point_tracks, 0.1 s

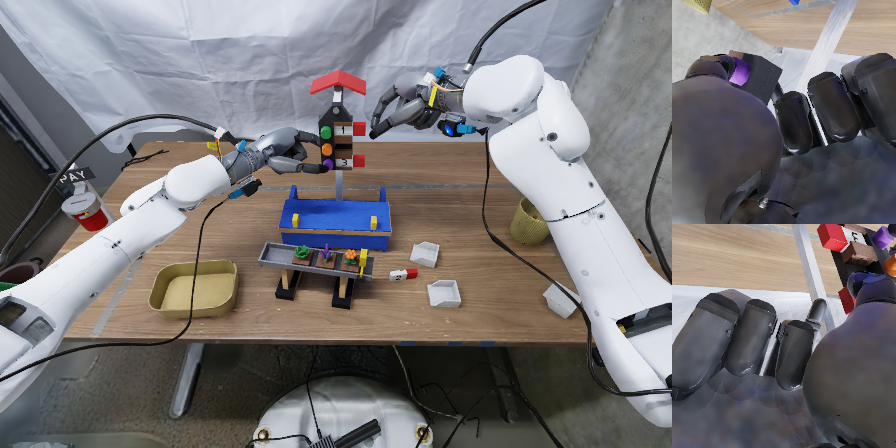R 76 -184 613, -47 57 67, -18 68 -71, 27, tips -69 -147 219, -68 -182 220, -31 -144 124, -10 -148 122, 4 -150 110. L -25 -132 676, 87 37 33, 5 -73 68, 38, tips -53 138 227, -52 187 228, -23 143 133, -4 147 129, 10 155 118. Camera 612, -1 -69 -73
0: (413.7, 75.5, 0.532)
1: (375.7, 124.6, 0.629)
2: (373.5, 135.8, 0.596)
3: (-0.069, -0.147, 0.219)
4: (-0.068, -0.182, 0.220)
5: (-0.031, -0.144, 0.124)
6: (-0.010, -0.148, 0.122)
7: (0.004, -0.150, 0.110)
10: (272.4, 137.8, 0.637)
11: (325.2, 155.5, 0.696)
12: (323.2, 171.4, 0.657)
13: (-0.053, 0.138, 0.227)
14: (-0.052, 0.187, 0.228)
15: (-0.023, 0.143, 0.133)
16: (-0.004, 0.147, 0.129)
17: (0.010, 0.155, 0.118)

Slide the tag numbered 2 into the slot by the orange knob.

0: (425.7, 90.1, 0.535)
1: (386.7, 136.5, 0.635)
2: (384.8, 150.1, 0.596)
3: (-0.071, -0.144, 0.220)
4: (-0.069, -0.185, 0.220)
10: (272.4, 137.7, 0.637)
11: (325.1, 157.2, 0.692)
12: (323.5, 169.6, 0.661)
